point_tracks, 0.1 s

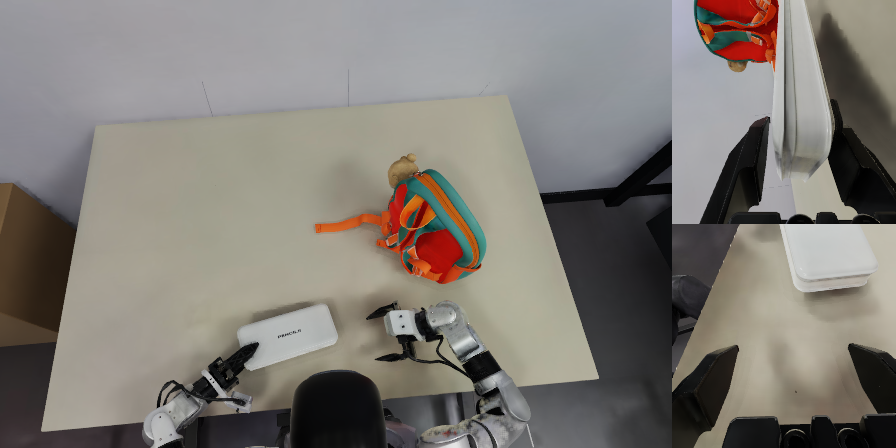R 87 247 946, -83 36 41, -17 -89 43, 81. L -171 264 917, 70 -54 46, -17 50 85, 35. Camera 1012, 0 -42 -91
0: (427.4, 323.2, 0.896)
1: (381.4, 362.0, 0.924)
2: (371.4, 315.4, 0.968)
10: (206.0, 391.1, 0.862)
11: (254.0, 353.4, 0.940)
12: (254.3, 346.6, 0.894)

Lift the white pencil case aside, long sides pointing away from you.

0: (429.2, 322.2, 0.895)
1: (382.6, 360.7, 0.923)
2: (373.1, 314.0, 0.967)
10: (193.9, 396.7, 0.854)
11: (235.0, 349.3, 0.930)
12: (234.3, 344.5, 0.901)
